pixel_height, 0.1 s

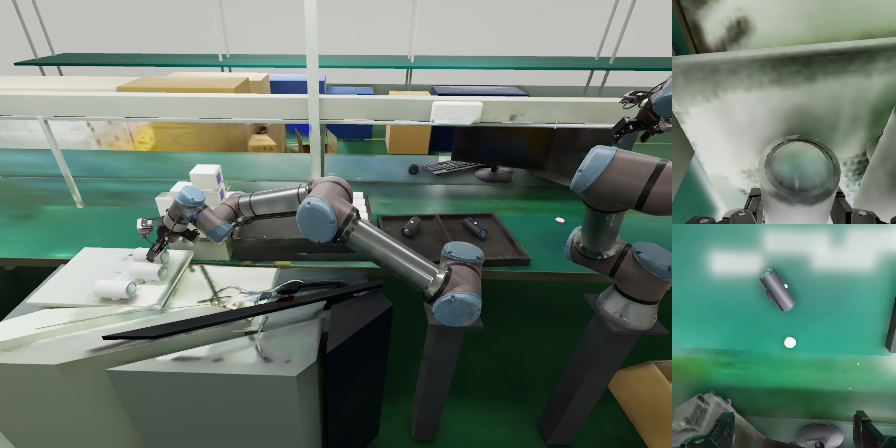R 986 415 1190, 6 87 50, -100 5 3, 88. L -626 756 1006, -62 78 8, -13 0 -99, 52. Camera 796, 0 53 85, 100 0 0

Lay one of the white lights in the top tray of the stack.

L154254043500500499459
